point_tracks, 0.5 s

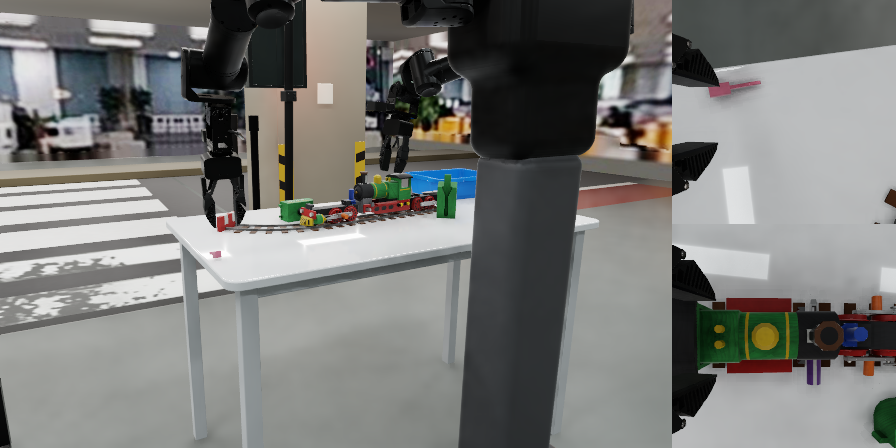R 170 -169 1564, -17 98 12, -54 -19 82, 61. L -255 -9 1144, -2 93 37, 93 -12 34, 46. Camera 344, 0 -97 -23
0: (397.3, 132.3, 1.550)
1: (398.4, 171.8, 1.531)
2: (382.1, 169.0, 1.597)
10: (221.8, 169.7, 1.099)
11: (239.6, 218.5, 1.155)
12: (210.8, 221.8, 1.133)

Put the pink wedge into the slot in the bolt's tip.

0: (397.3, 132.4, 1.549)
1: (398.5, 171.8, 1.530)
2: (382.1, 169.1, 1.597)
10: (214.9, 172.2, 1.083)
11: (231.4, 222.4, 1.137)
12: (202.1, 225.5, 1.110)
